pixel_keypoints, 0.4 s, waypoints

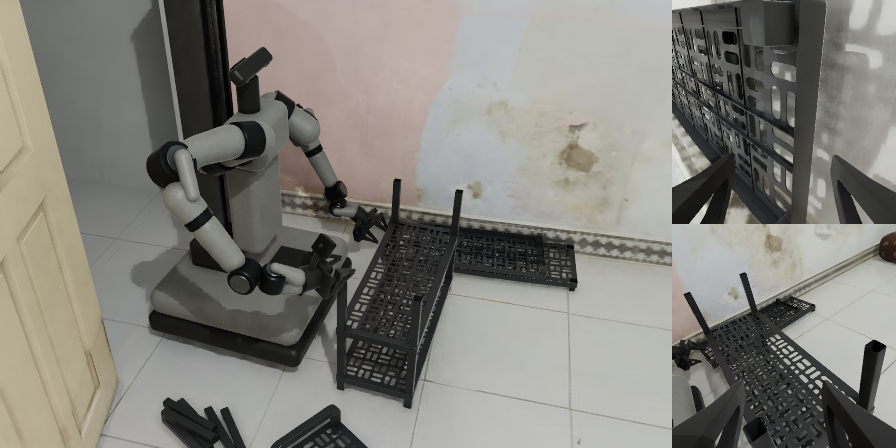R 19 98 1580, 75 -21 63, 61 58 -54, 49. L 162 42 2373, 73 64 26, -65 53 54, 61. Camera 1451, 0 -83 -56

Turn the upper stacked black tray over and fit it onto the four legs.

R469582500498548501518577499 L535500505553540503567524506
